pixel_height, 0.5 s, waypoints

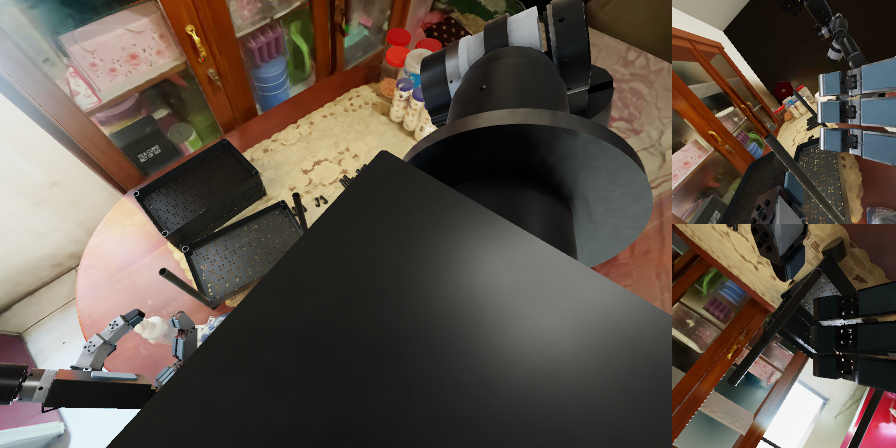R -26 722 301, -41 0 91, 91 2 41, 37, tips -111 -65 131, -107 -109 131, -81 -126 130, -58 -144 123. L -334 602 123, 9 0 100, 100 0 -9, 49, tips -111 63 133, -114 119 133, -89 138 133, -65 156 125. Base. Head -52 62. Camera 875, 0 89 46, 100 0 0

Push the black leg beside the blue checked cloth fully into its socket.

done
